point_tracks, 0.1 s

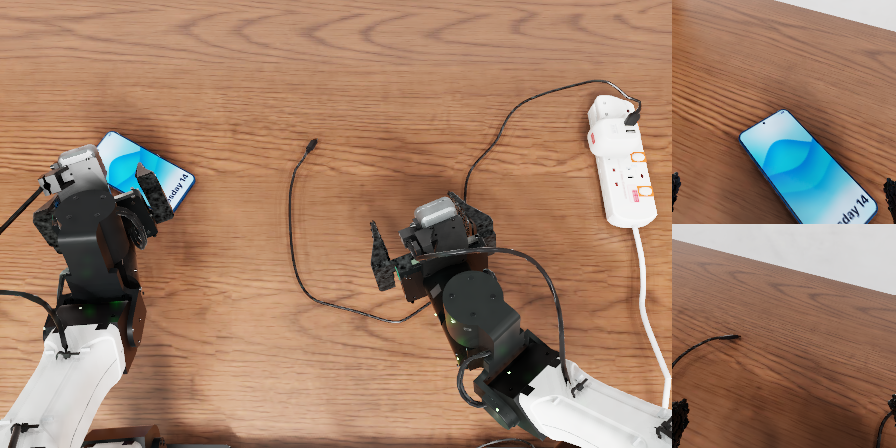R 97 -8 791, -29 -77 56, 93 -36 -1, 95. L -293 -49 817, -31 -63 71, 93 -34 10, 94. Camera 889, 0 -34 -94
0: (455.1, 300.0, 0.724)
1: (371.7, 234.4, 0.792)
2: (460.0, 200.2, 0.791)
10: (108.6, 248.0, 0.732)
11: (146.7, 170.1, 0.823)
12: (58.3, 200.8, 0.811)

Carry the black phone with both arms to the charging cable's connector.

0: (431.8, 287.3, 0.722)
1: (347.9, 223.7, 0.787)
2: (435.8, 188.0, 0.789)
10: (106.7, 228.7, 0.734)
11: (138.7, 153.3, 0.827)
12: (54.1, 191.6, 0.816)
